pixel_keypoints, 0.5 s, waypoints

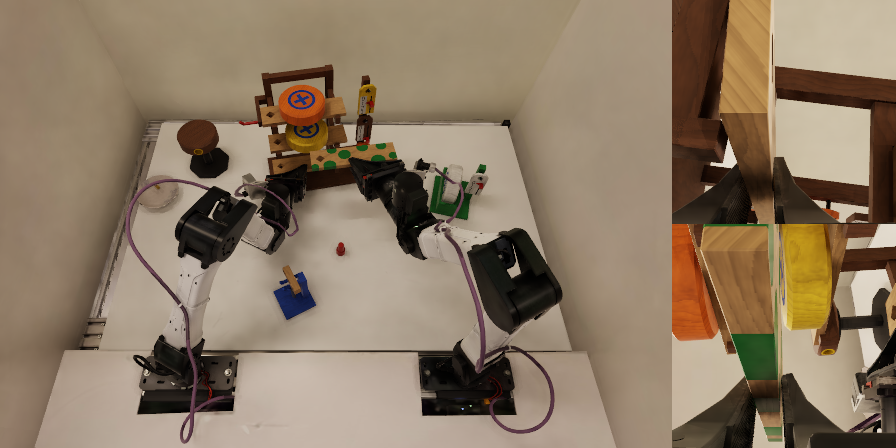R 46 -142 939, -37 -75 55, 3 58 81, 10. L -94 -150 1112, 8 -79 60, -1 -61 -80, 10. Camera 964, 1 -50 -86

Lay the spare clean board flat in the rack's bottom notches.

R542464500520404504520414496 L460465505466412508467420501
